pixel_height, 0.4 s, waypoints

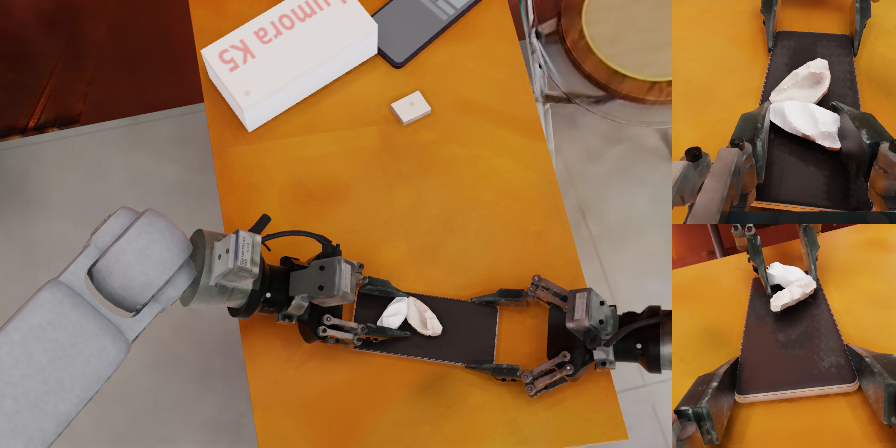R 153 916 230, -92 37 13, 14 0 99, 73. L 70 903 247, 87 50 -3, -4 1 -100, 40. Camera 923, 0 93 36, 100 0 0

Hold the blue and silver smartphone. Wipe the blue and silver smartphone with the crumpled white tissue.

R475333007500500500459 L462328016499501501460
